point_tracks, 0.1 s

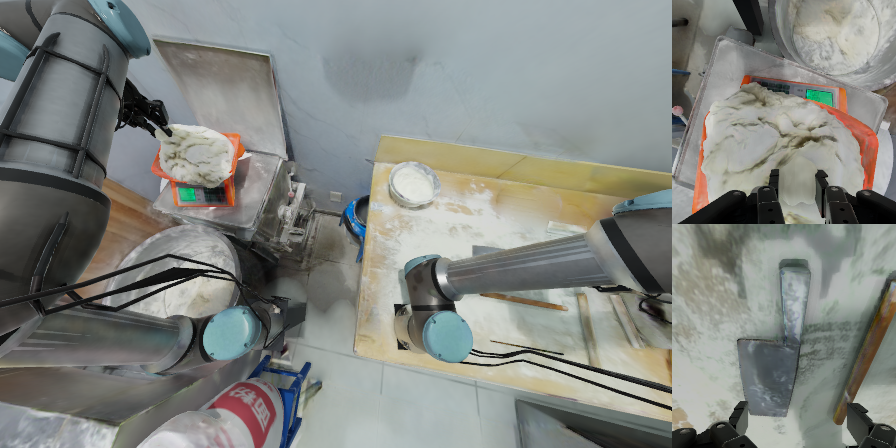R 772 149 630, -58 25 78, -14 91 -39, 87. L -535 -282 576, -1 35 94, -99 13 -6, 33. Camera 754, 0 -39 -92
0: (631.0, 265.9, 0.536)
1: (561.3, 253.0, 0.651)
2: (572.1, 285.0, 0.609)
10: (120.0, 92.7, 0.464)
11: (152.4, 133.0, 0.575)
12: (170.6, 131.3, 0.578)

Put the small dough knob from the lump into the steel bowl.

0: (631.0, 265.9, 0.536)
1: (561.3, 252.9, 0.651)
2: (572.2, 285.1, 0.609)
10: (115.3, 95.3, 0.446)
11: (155.9, 133.5, 0.560)
12: (162.9, 133.0, 0.561)
